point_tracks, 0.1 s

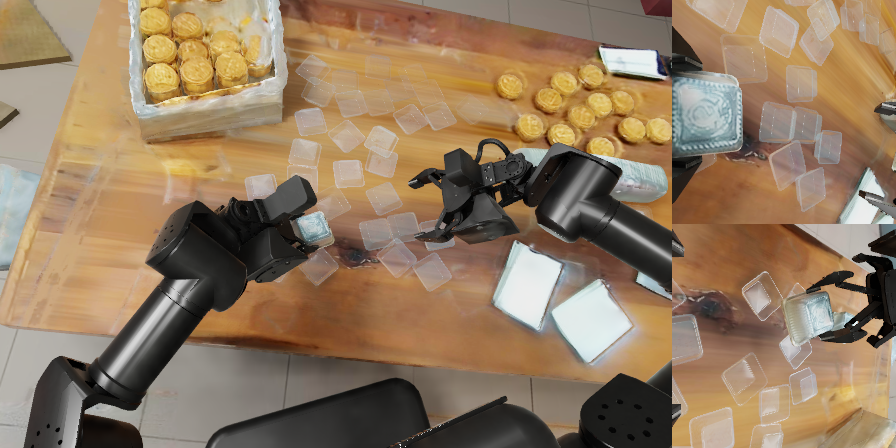R 138 -21 956, -81 25 54, -4 -93 37, 98. L -58 16 944, 53 4 85, 39 88 -29, 63. Camera 990, 16 -36 -92
0: (470.2, 194.8, 0.891)
1: (412.5, 242.2, 0.934)
2: (406.7, 184.5, 0.978)
10: (262.2, 230.8, 0.843)
11: (313.1, 252.7, 0.932)
12: (296.4, 213.1, 0.956)

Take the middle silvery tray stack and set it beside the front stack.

0: (460.0, 192.9, 0.883)
1: (404.5, 243.4, 0.924)
2: (395.1, 184.7, 0.966)
10: (275.0, 226.5, 0.844)
11: (320.7, 241.4, 0.938)
12: (313.2, 220.9, 0.951)
